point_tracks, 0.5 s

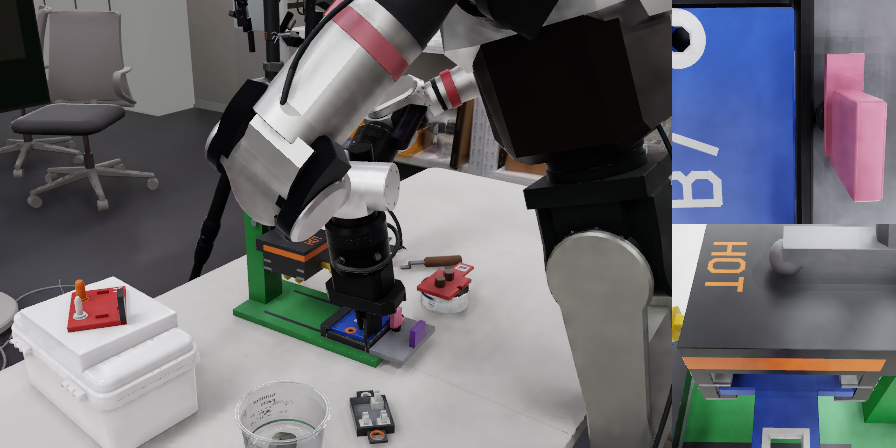R -2 -7 1165, -44 80 -40, -84 -21 50, 40. L 51 154 1015, 14 86 49, 84 16 -52, 8. Camera 590, 0 -92 -39
0: (363.5, 168.1, 1.213)
1: (349.2, 223.6, 1.150)
2: (320.7, 216.5, 1.180)
10: (359.8, 258.9, 0.955)
11: (377.0, 325.8, 1.007)
12: (361.4, 321.4, 1.022)

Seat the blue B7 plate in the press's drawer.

0: (363.6, 168.2, 1.213)
1: (349.4, 223.7, 1.150)
2: (320.8, 216.5, 1.180)
10: (364.7, 262.8, 0.953)
11: (376.1, 328.3, 1.010)
12: (364.9, 324.6, 1.020)
